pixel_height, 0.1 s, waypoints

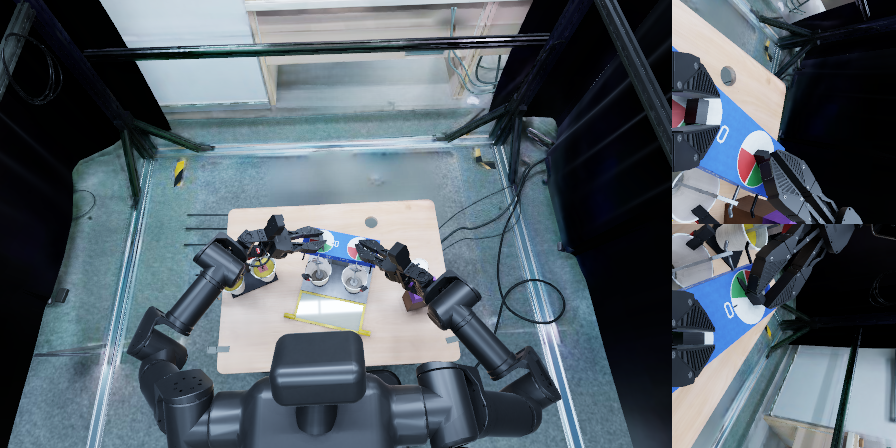R 69 1157 463, -66 46 59, 66 0 75, 12. L -60 1162 492, 81 50 30, 35 0 -94, 25. Camera 1379, -1 91 42, 100 1 0

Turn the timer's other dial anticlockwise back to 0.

R362247218499469498488 L321241217499462500490
